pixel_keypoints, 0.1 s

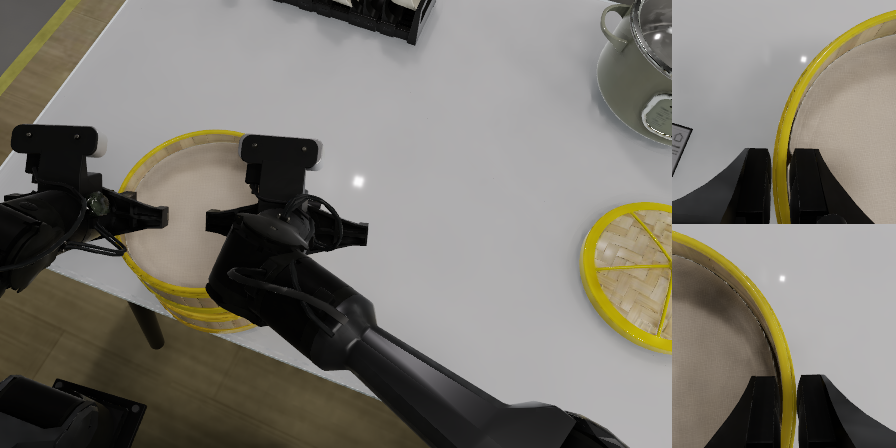R -44 -10 645, 8 -19 98, 99 9 -6, 8. L -249 -26 652, 6 -20 98, 100 9 -4, 8. Camera 737, 0 -44 -90

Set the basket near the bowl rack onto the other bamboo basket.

R443530518451492514468495515 L231503521293474518276471517
